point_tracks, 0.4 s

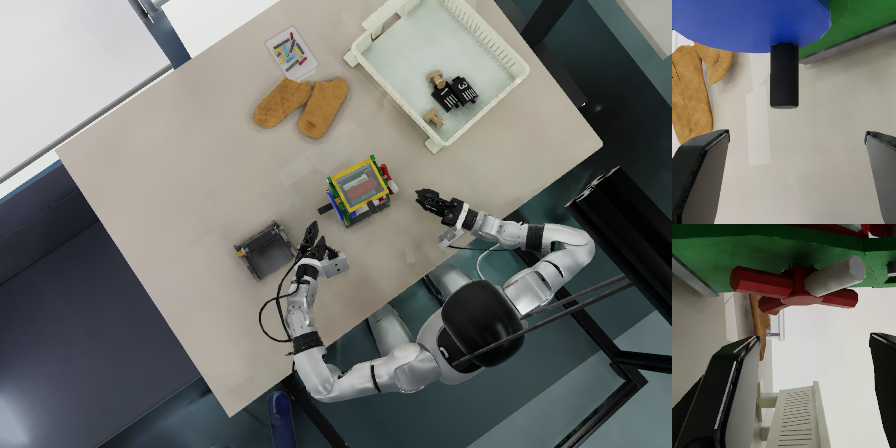R 200 -55 1404, -92 -39 8, -2 -16 -99, 39. L -41 21 1401, 21 -79 57, 26 61 75, 54. Camera 1474, 0 -13 -99
0: (470.7, 220.1, 1.394)
1: (420.7, 202.6, 1.433)
2: (423.8, 197.5, 1.374)
10: (306.3, 276.6, 1.332)
11: (322.8, 242.3, 1.429)
12: (314.0, 223.1, 1.373)

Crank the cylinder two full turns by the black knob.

0: (470.7, 220.1, 1.394)
1: (420.6, 202.6, 1.433)
2: (423.8, 197.5, 1.374)
10: (305.7, 277.2, 1.329)
11: (322.2, 242.8, 1.426)
12: (313.4, 223.5, 1.370)
